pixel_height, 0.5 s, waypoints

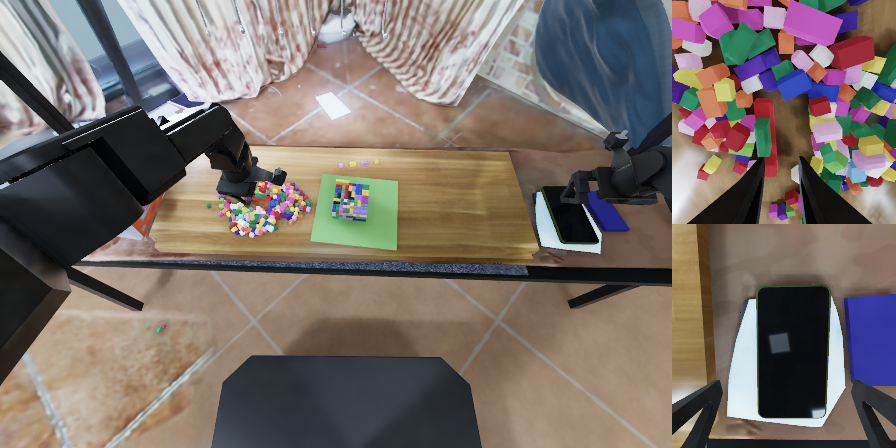R 558 545 377, -1 97 26, 100 1 -2, 100. L -212 592 413, -1 100 0, -12 0 -99, 26. Base. Camera 612, 0 87 50, 100 0 0

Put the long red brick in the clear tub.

R588198067500500500501 L248195022501500499507
